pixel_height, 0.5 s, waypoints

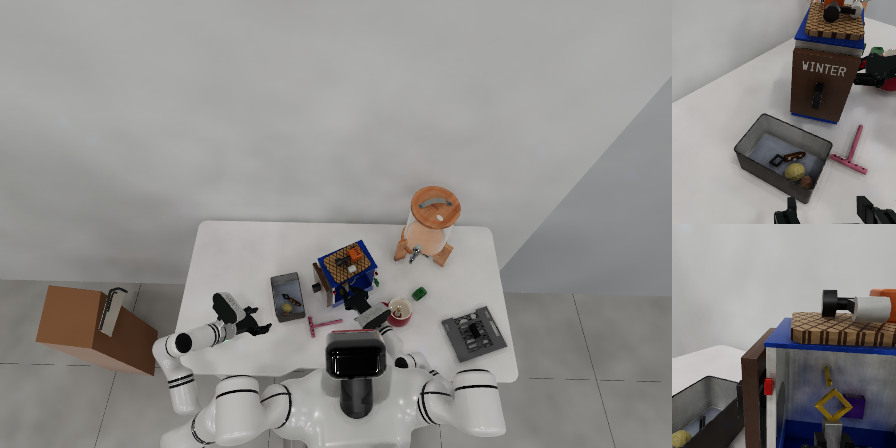R 39 1293 490, -50 33 80, 84 0 53, 16. L -234 1236 373, 47 77 43, 68 0 -74, 62. Camera 1396, 0 87 50, 100 0 0

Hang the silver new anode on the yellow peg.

R345284104500500500484
